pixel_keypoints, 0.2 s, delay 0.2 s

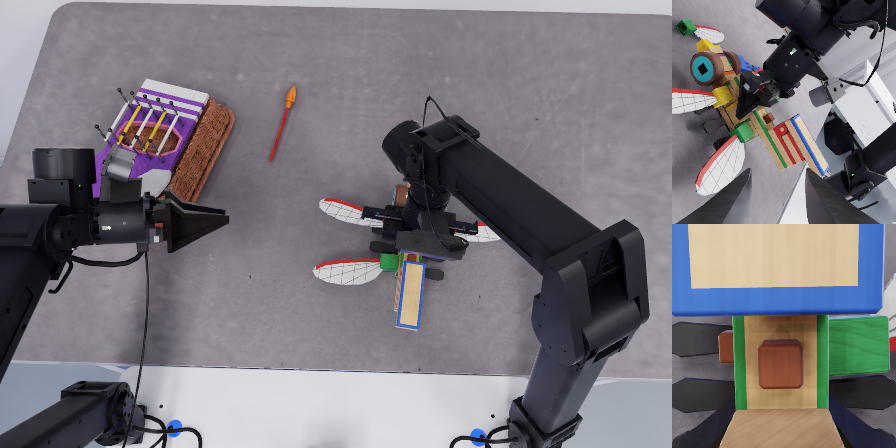R 120 37 806, -6 56 82, -99 -16 4, 31. L -151 -7 644, 95 -4 32, 32 26 -91, 25. Camera 824, 0 -39 -92

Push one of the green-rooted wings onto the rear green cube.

R589481533586554522564548523 L281494492383495489382482484
